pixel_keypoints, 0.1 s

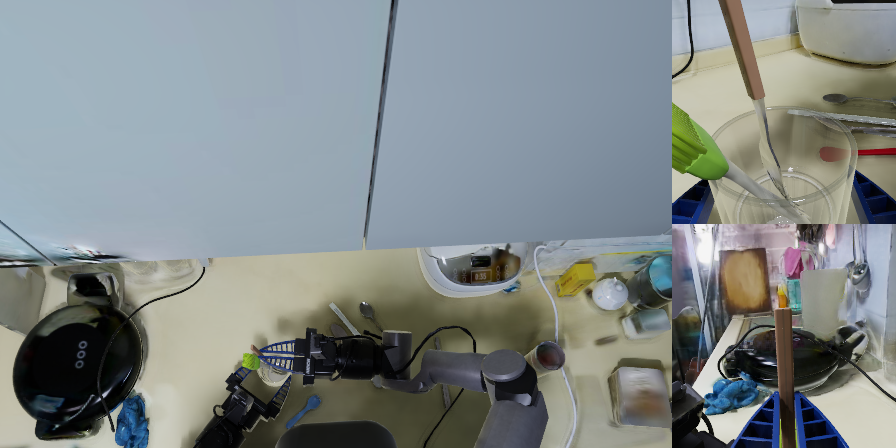R -154 283 1100, -100 -7 -5, 3 -86 50, 9. L -148 347 1209, 56 -68 47, 82 51 -25, 80. Camera 1315, 0 -46 -89

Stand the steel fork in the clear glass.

R484700504429703506430690501 L405781500454735501423700499
